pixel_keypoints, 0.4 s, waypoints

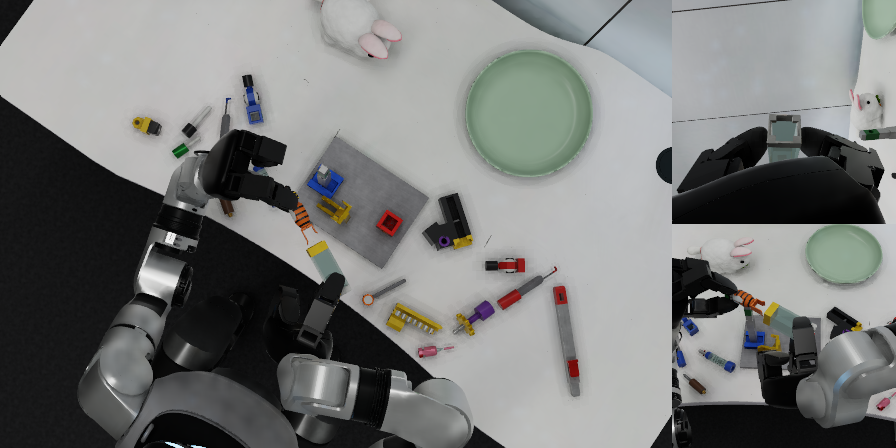R -4 68 1110, 39 -92 8, -9 5 99, 23, tips -10 59 134, -11 91 131, -47 33 64. L -55 -28 1110, 93 37 5, 8 -4 -100, 18, tips 4 69 123, 6 93 129, 44 39 55. Camera 1392, 0 -7 -100

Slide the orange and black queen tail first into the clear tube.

R460714500497582510496581489t500500500i500501500m500500500 L363430499454470508454471493t500500500i500501500
